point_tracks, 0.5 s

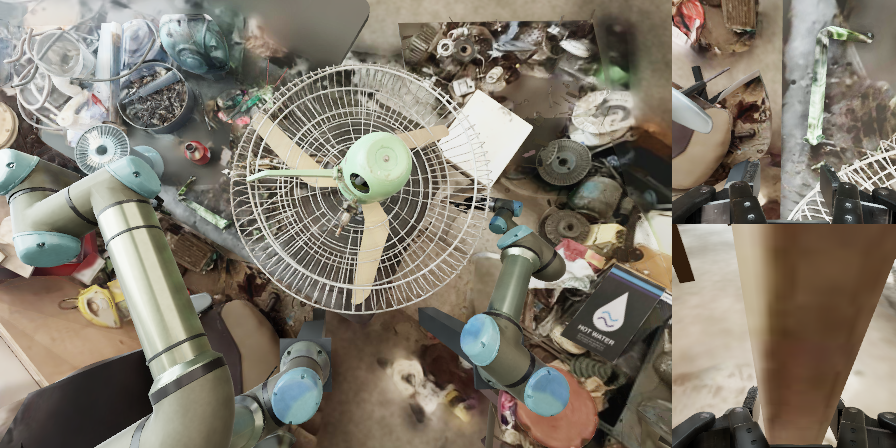R 625 -141 1637, -73 -24 64, 39 -92 10, 56. L -445 -4 778, 26 25 93, 50 -86 9, 52. Camera 1006, 1 -10 -99
0: (476.3, 202.0, 1.560)
1: (450.7, 204.1, 1.633)
2: (455.7, 191.2, 1.641)
10: (116.3, 208.3, 0.666)
11: (167.9, 210.1, 0.781)
12: (152.5, 234.5, 0.775)

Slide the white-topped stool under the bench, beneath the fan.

0: (474.9, 204.2, 1.560)
1: (449.5, 206.1, 1.634)
2: (454.5, 193.3, 1.642)
10: (116.3, 208.3, 0.666)
11: (168.0, 210.0, 0.781)
12: (152.5, 234.6, 0.775)
